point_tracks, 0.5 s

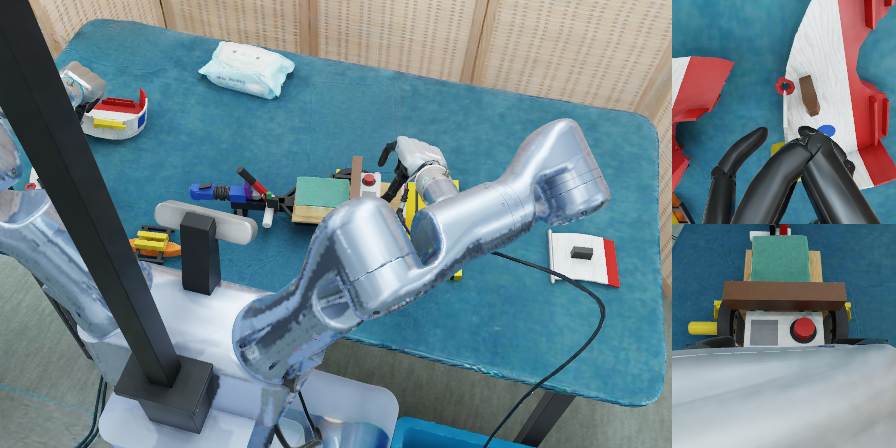R 84 -76 1208, -70 37 61, 7 -82 57, 80, tips -13 80 132, -25 146 145, -25 80 84, -39 82 69, -57 80 62. L -514 -221 1374, -1 66 75, 24 -73 64, 27, tips 26 93 114, 56 115 139, 46 80 85, 53 84 62, 67 80 48. Camera 1058, 1 -59 -80
0: (435.9, 152.8, 1.135)
1: (381.9, 203.9, 1.180)
2: (383.8, 160.3, 1.237)
3: (-0.013, 0.080, 0.132)
4: (-0.025, 0.146, 0.145)
5: (-0.025, 0.080, 0.084)
6: (-0.039, 0.082, 0.069)
7: (-0.057, 0.080, 0.062)
10: (66.9, 66.8, 1.283)
11: (89.4, 108.6, 1.388)
12: (78.3, 123.0, 1.359)
13: (0.026, 0.093, 0.114)
14: (0.056, 0.115, 0.139)
15: (0.046, 0.080, 0.085)
16: (0.053, 0.084, 0.062)
17: (0.067, 0.080, 0.048)

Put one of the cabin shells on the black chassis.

0: (435.9, 152.8, 1.135)
1: (381.8, 205.5, 1.178)
2: (383.8, 158.8, 1.239)
10: (69.3, 72.1, 1.293)
11: (89.6, 115.8, 1.393)
12: (82.7, 125.0, 1.374)
13: (0.023, 0.096, 0.108)
14: (0.054, 0.106, 0.135)
